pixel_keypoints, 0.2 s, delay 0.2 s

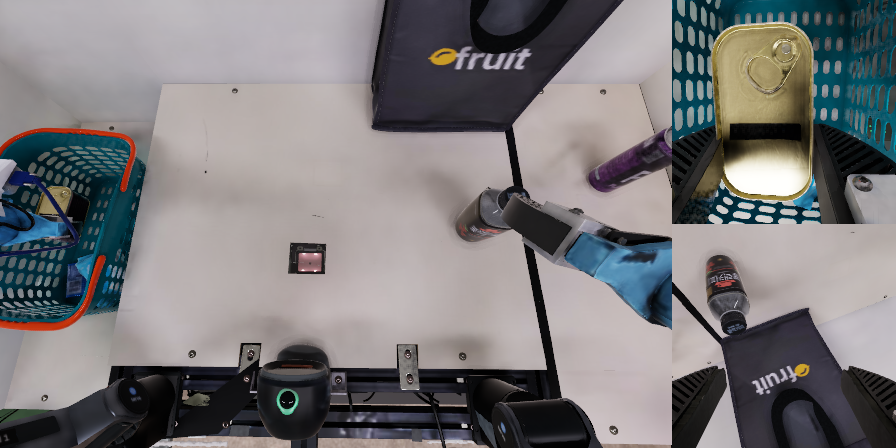R 216 0 288, -15 -42 90, -94 -24 -26, 96. L -521 2 563, -9 -1 100, 99 10 9, 55. Camera 731, -1 -28 -96

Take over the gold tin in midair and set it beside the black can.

R840583573726519565653453533 L130492358216494387195487394
